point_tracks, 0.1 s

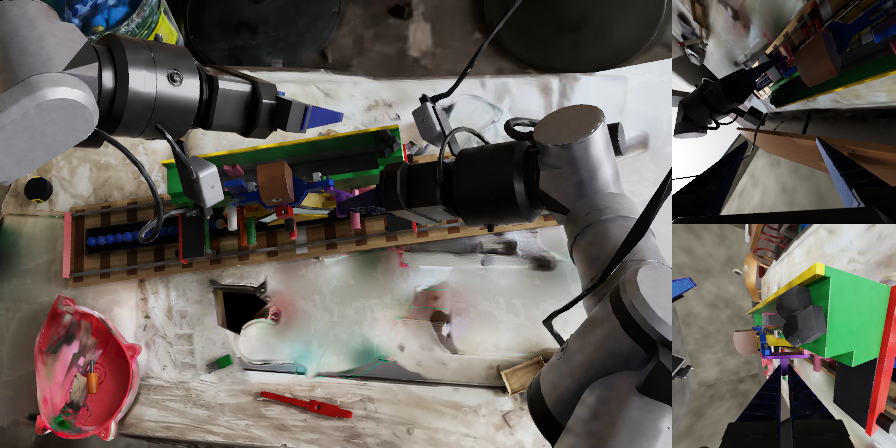R 16 -23 798, -82 2 58, 57 17 80, 11. L -35 -129 706, 72 1 70, -65 -35 68, 102. Camera 855, -17 -26 -95
0: (435.6, 201.4, 0.728)
1: (341.4, 203.0, 0.785)
2: (355.3, 207.7, 0.810)
10: (212.0, 90.6, 0.623)
11: (272.4, 95.4, 0.747)
12: (341.1, 120.2, 0.665)

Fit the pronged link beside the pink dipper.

0: (435.4, 199.7, 0.727)
1: (341.7, 200.4, 0.784)
2: (350.2, 203.7, 0.801)
10: (212.1, 90.8, 0.623)
11: (272.2, 95.4, 0.748)
12: (341.5, 120.5, 0.664)
